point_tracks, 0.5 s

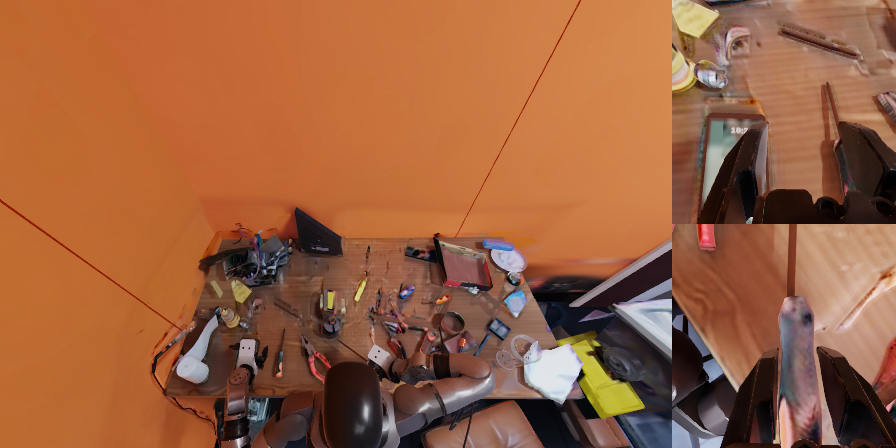R 142 483 890, -36 38 85, 56 -64 53, 25. L -266 429 913, 10 -19 98, 99 6 -9, 45. Camera 1072, -3 -65 -76
0: (398.0, 369.6, 0.788)
1: (374.8, 372.6, 0.878)
2: (381.1, 360.4, 0.902)
10: (244.1, 373.1, 0.795)
11: (268.5, 348.5, 0.910)
12: (250.3, 346.5, 0.916)

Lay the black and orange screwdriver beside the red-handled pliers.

0: (375.2, 374.7, 0.807)
1: (356.7, 372.6, 0.905)
2: (359.9, 367.4, 0.915)
10: (244.1, 373.1, 0.795)
11: (268.6, 348.5, 0.910)
12: (250.2, 346.5, 0.916)
